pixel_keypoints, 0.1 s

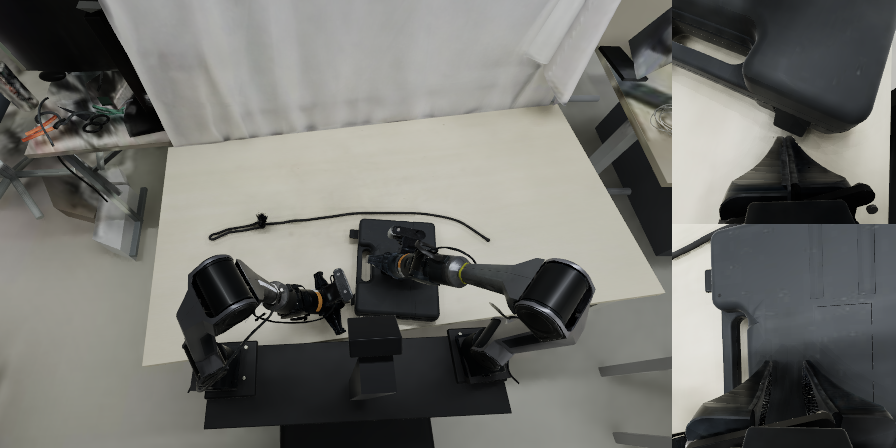R 142 107 933, -18 10 98, 96 21 16, 25. L 22 208 951, 55 18 81, 36 83 -43, 0. Camera 956, -1 -45 -89

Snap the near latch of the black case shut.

R575567513551566514570571511 L488616498517621495514611495
